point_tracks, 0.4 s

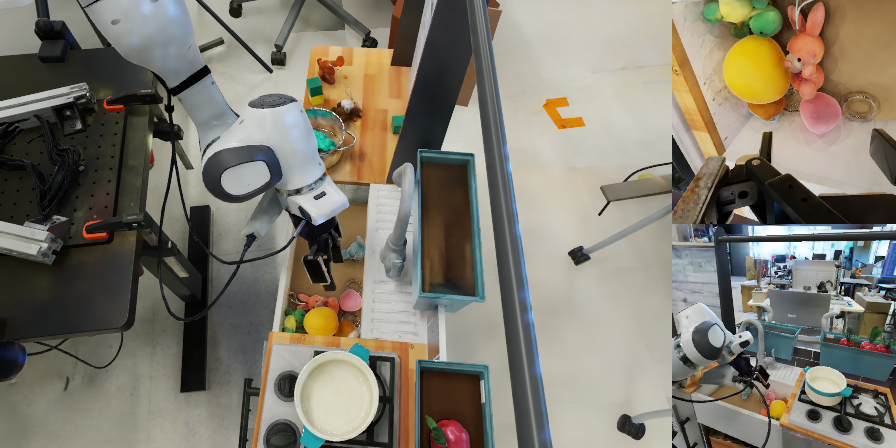R -4 94 823, 25 80 55, 20 -60 78, 70. Camera 779, -1 -46 -89
0: (316.1, 223.4, 0.757)
1: (328.7, 291.4, 0.788)
2: (338.5, 258.5, 0.857)

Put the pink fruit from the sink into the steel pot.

0: (321.6, 224.2, 0.767)
1: (333.9, 290.6, 0.801)
2: (342.9, 257.9, 0.869)
